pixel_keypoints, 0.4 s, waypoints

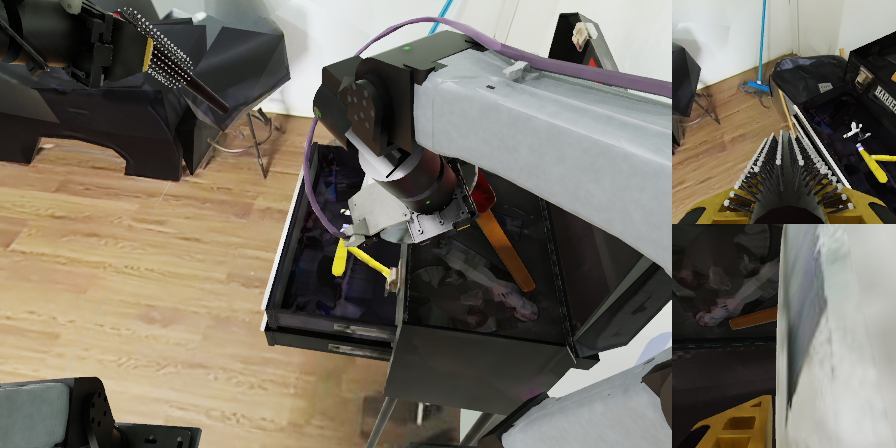R 133 -16 510, 47 24 85, -23 -90 38, 9. L -216 -195 466, 45 -25 86, 82 50 -28, 13. Camera 571, 0 -62 -78

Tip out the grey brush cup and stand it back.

R615510578666576516660554517 L183209500309237504296226496
